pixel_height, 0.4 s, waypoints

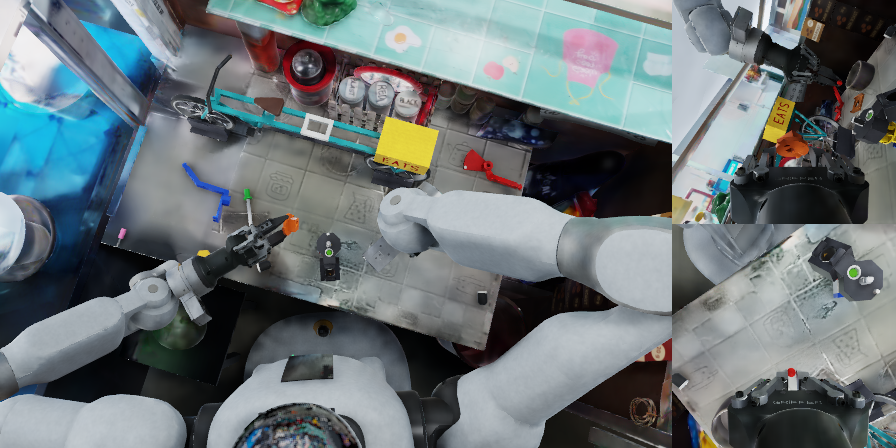R 136 1058 157, 6 100 6, -68 0 74, 11. L -94 993 176, 86 -1 51, 19 94 -30, 43. Camera 1182, 0 98 18, 100 0 0

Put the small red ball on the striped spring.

R349247140500459500489 L263214186499491478487
